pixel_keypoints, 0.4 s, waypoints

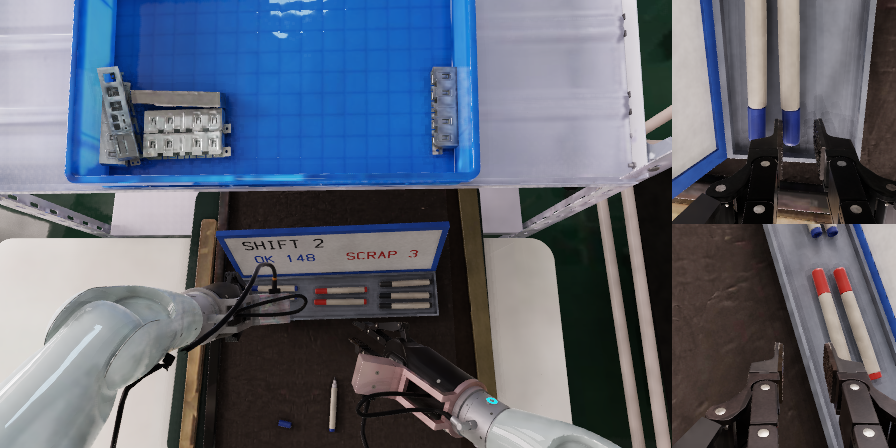R 37 189 723, -54 -18 82, 23 -97 -6, 23. L -164 148 789, 10 9 99, 4 99 -9, 18. Camera 871, -5 -22 -97

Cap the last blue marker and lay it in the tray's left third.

R560724494514707496521666506 L386651436410649447410622446
